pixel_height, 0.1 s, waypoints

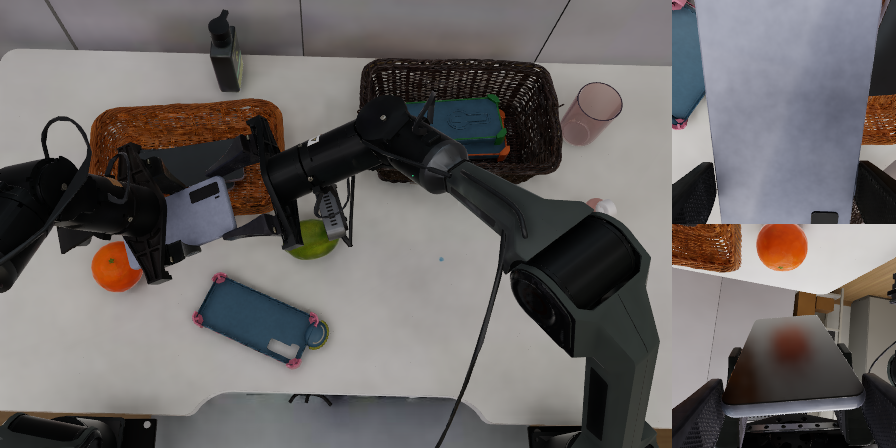R -126 694 285, -87 45 -21, 29 12 -95, 75. L -185 713 271, 37 90 23, -28 -13 95, 77. Camera 907, 1 94 35, 100 -1 0

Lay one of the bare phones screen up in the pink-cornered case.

R226204214500500499459 L181220195500500499515
